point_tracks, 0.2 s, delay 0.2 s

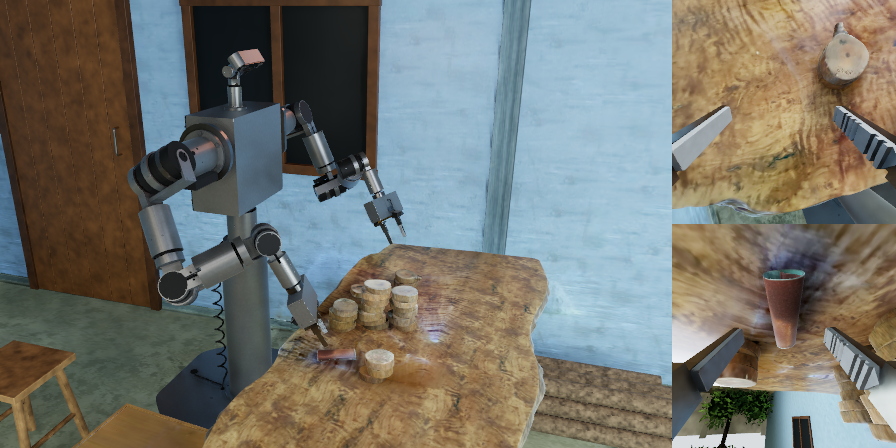R -32 288 1563, 46 83 31, -1 -34 94, 62. L 213 45 2103, 40 92 0, -62 27 -74, 78. Camera 880, 0 -94 -34
0: (301.6, 298.5, 1.526)
1: (323.7, 343.5, 1.525)
2: (324.0, 327.3, 1.601)
10: (383.1, 205.3, 2.103)
11: (389.1, 240.8, 2.067)
12: (404.4, 232.8, 2.140)

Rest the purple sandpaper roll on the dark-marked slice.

0: (302.9, 299.7, 1.528)
1: (325.2, 344.6, 1.526)
2: (325.3, 328.2, 1.603)
10: (383.1, 205.3, 2.103)
11: (389.1, 240.9, 2.067)
12: (404.4, 232.8, 2.139)
